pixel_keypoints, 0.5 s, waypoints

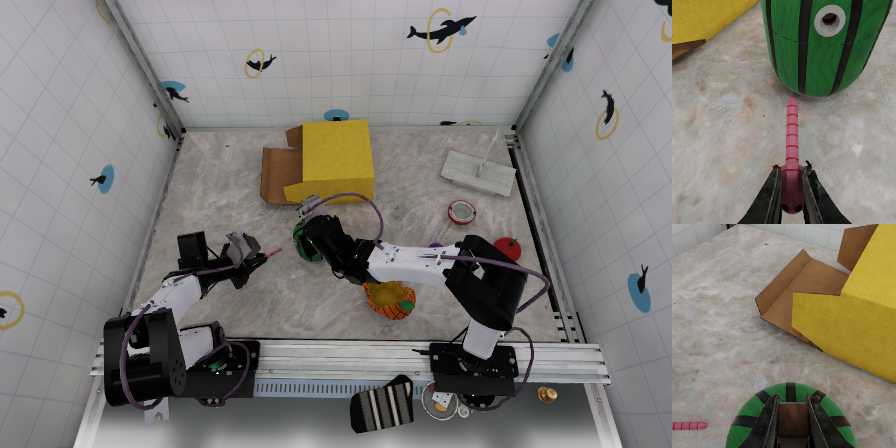R -69 -6 916, -44 -43 79, 86 -46 22, 15. L -195 90 965, 71 -16 68, 57 70 -43, 11. Camera 946, -3 -50 -87

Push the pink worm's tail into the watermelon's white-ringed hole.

R493531500469499502476494498 L382561474429551472426543468
